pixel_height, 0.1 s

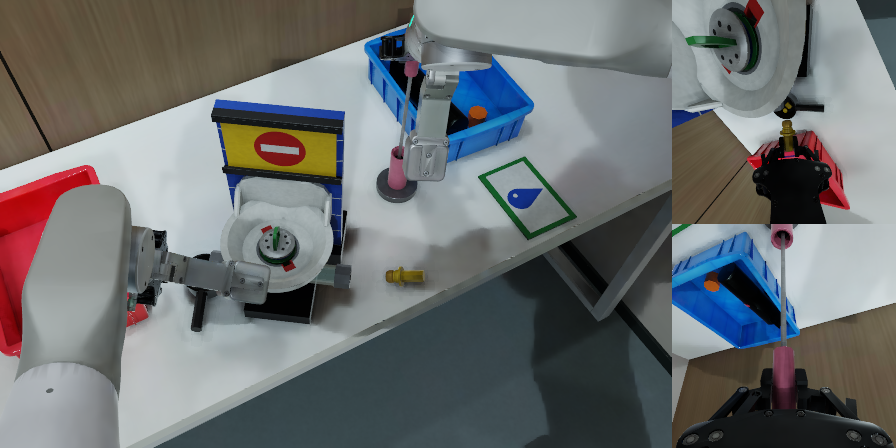R 97 567 636, -3 75 66, -100 -2 -3, 17. L -217 743 437, -4 88 47, -11 46 -88, 16. Camera 830, 0 83 56, 100 0 0

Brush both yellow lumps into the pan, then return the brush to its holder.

R412070238500500499483 L160270087500500500484
